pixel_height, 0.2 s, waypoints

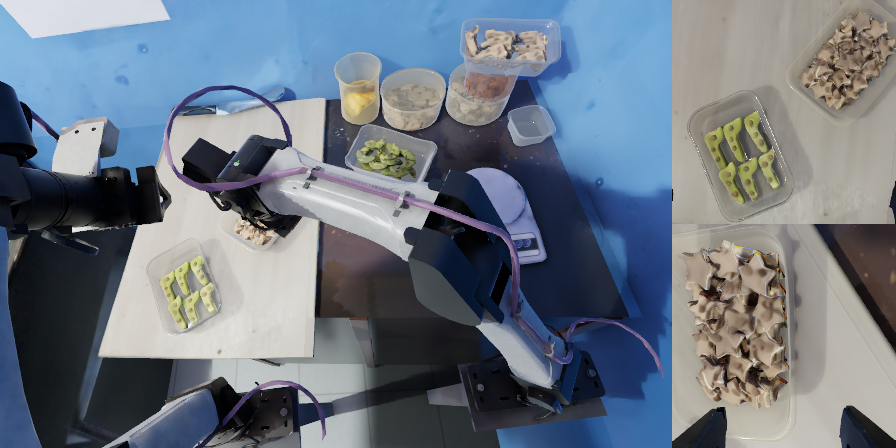R -164 551 316, -8 91 41, 78 31 -54, 45. L -324 384 240, -6 88 47, 99 1 11, 90. Camera 703, -10 89 45, 99 11 0

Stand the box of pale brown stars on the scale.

R283212108499500499499
